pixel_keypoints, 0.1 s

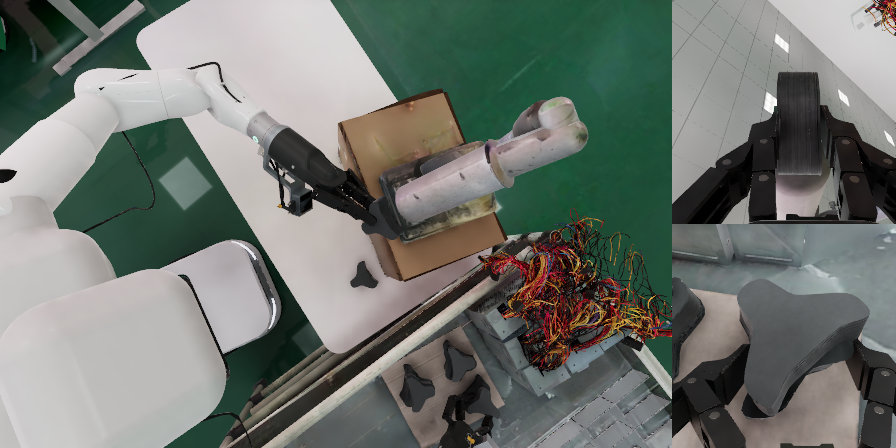R 350 436 965, 62 -44 65, 62 78 -6, 62. L 69 -14 714, 75 61 -25, 56 -40 73, 26. Camera 1220, 0 -8 -100

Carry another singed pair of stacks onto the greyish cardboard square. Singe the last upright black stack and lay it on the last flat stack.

R624828499638758498650779500 L489431500541485486536491513
